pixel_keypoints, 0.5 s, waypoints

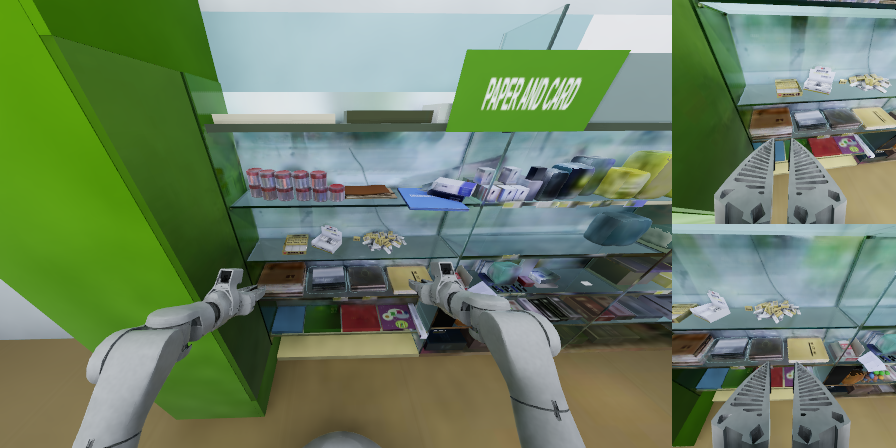R 307 221 711, 0 10 99, 100 -1 0, 40. L -276 233 675, 8 11 99, 100 5 -8, 25. Base. Camera 638, 0 -87 -50

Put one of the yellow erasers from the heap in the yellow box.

R597598500574587500587587500 L404611500429597501419596499 B525507501
